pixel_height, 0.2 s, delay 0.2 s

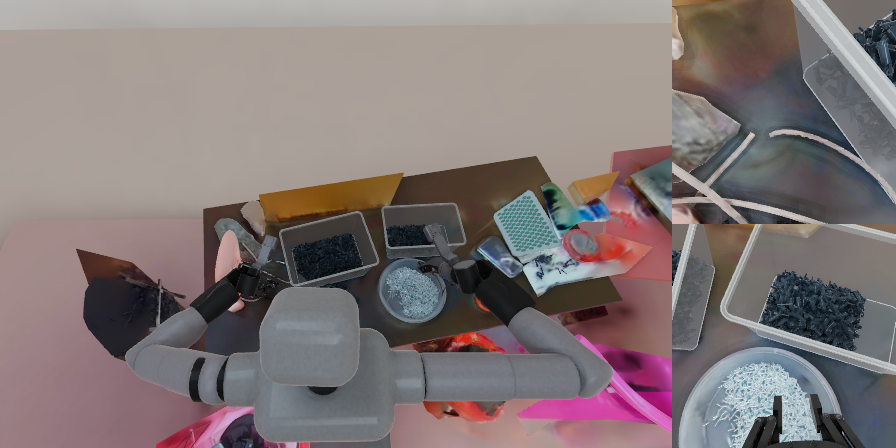R 294 1135 505, -21 83 51, 93 1 37, 26. L -244 1274 484, 10 95 30, 95 0 -31, 5. Camera 1284, 0 87 50, 100 0 0

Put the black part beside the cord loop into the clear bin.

R458281118495523498501 L270284009500500500495
